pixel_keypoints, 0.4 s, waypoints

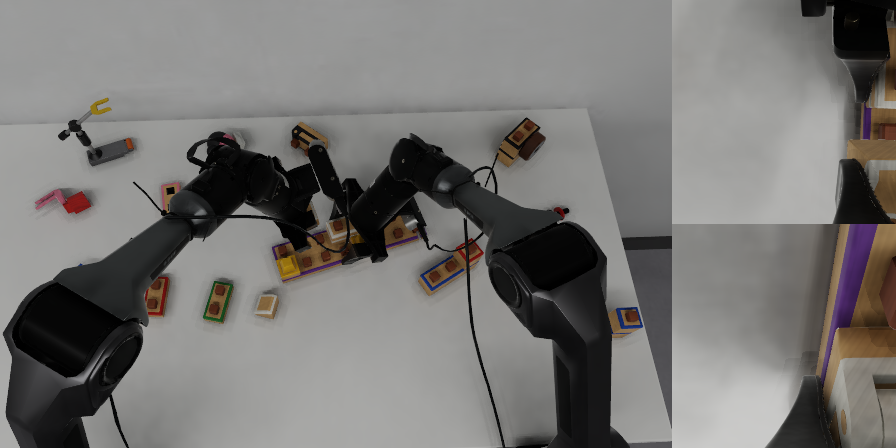R 11 29 908, -47 52 71, 33 85 -40, 63. L -47 -14 847, 30 21 93, 34 89 -31, 31. Camera 853, 1 -43 -90

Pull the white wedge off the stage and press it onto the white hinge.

R545474511502507508516562511 L439458502472510502465477500
